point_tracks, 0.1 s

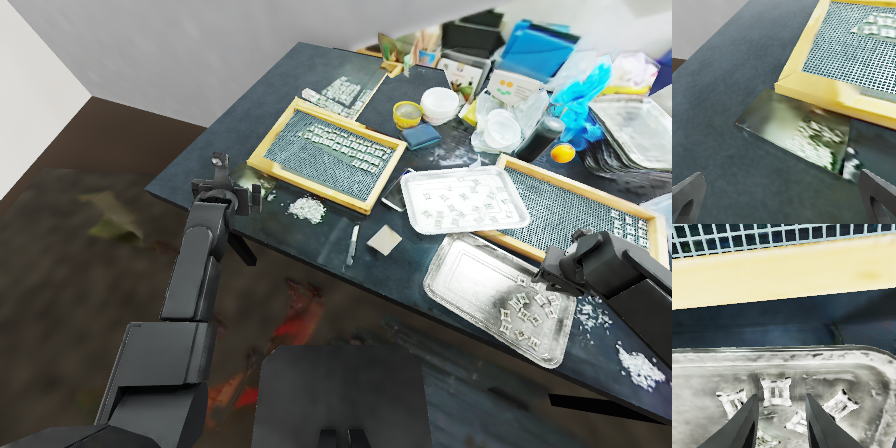R 477 135 588, 0 50 87, 81 50 -29, 29. L -250 -93 633, -8 -48 87, 99 7 13, 99. Base. Camera 602, 0 -49 -87
0: (587.3, 263.8, 0.484)
1: (531.7, 276.6, 0.595)
2: (554.2, 288.8, 0.581)
10: (220.1, 207.2, 0.529)
11: (260.1, 188.8, 0.641)
12: (210.4, 184.8, 0.626)
base: (0.000, 0.000, 0.000)

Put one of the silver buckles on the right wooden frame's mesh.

0: (585.1, 264.9, 0.488)
1: (530.2, 277.3, 0.599)
2: (552.7, 289.6, 0.585)
10: (220.2, 207.3, 0.529)
11: (260.1, 188.8, 0.641)
12: (210.4, 184.8, 0.626)
